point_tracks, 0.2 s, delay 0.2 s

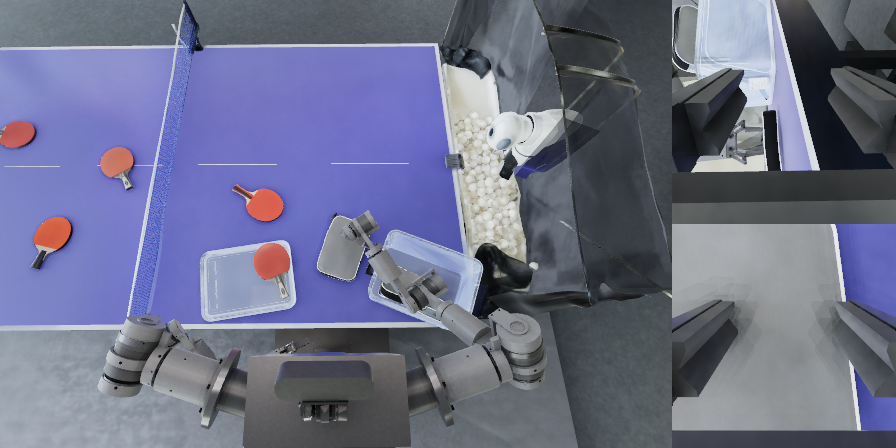R 93 63 1465, 14 9 99, 87 46 -17, 60. L -117 466 1348, 89 -36 27, -11 40 91, 54. Camera 1448, 0 -34 -94
0: (355.3, 237.1, 1.347)
1: (349.4, 234.3, 1.472)
2: (365.8, 243.1, 1.459)
10: (278.2, 355.0, 1.316)
11: (306.2, 341.8, 1.381)
12: (306.8, 340.2, 1.314)

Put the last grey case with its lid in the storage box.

0: (350.1, 249.2, 1.330)
1: (343.5, 247.1, 1.455)
2: (360.2, 255.6, 1.442)
10: (278.2, 355.0, 1.316)
11: (306.2, 341.8, 1.382)
12: (306.8, 340.2, 1.314)
